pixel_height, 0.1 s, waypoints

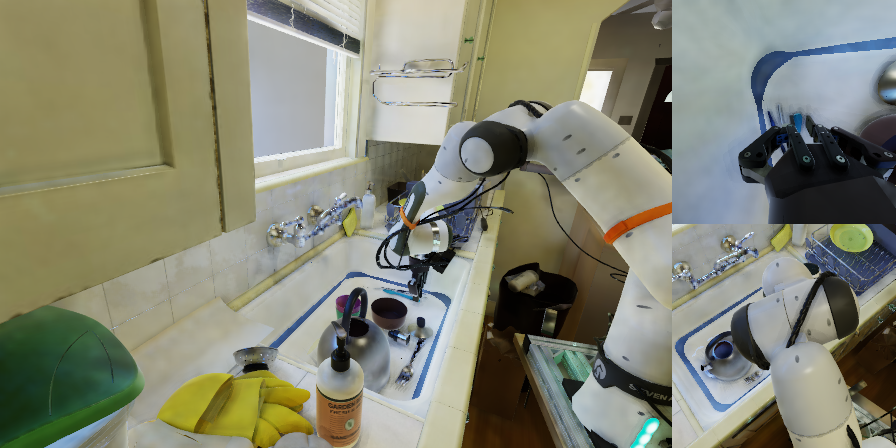R 305 613 999, 7 100 4, -56 7 -83, 26. Camera 636, 1 33 94, 100 -3 0

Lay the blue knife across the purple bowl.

R415298012502499503500
